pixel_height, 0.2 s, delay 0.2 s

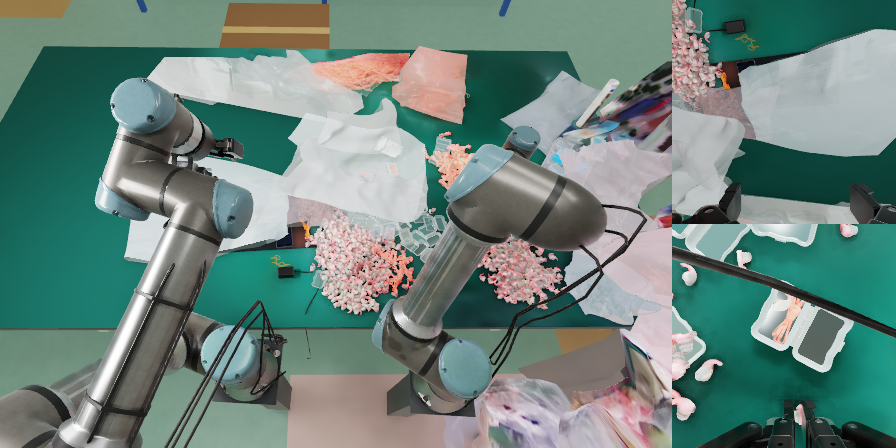R 500 1057 683, 0 100 0, -39 0 92, 10. L -253 658 541, 2 89 45, -100 0 5, 87. Camera 1078, 1 87 49, 100 -2 0

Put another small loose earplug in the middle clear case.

R486198047500500500490
